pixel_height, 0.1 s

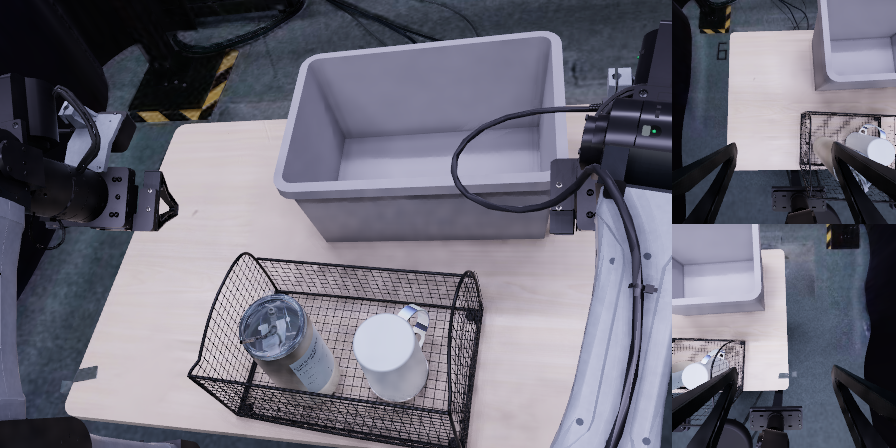R 143 561 379, 8 89 45, 98 1 -19, 98. L -399 559 479, 7 88 46, 98 2 -19, 98. Camera 868, -21 79 58, 97 25 0

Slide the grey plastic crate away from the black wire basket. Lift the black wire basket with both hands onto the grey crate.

R624205304500495500460 L136212305501500500460
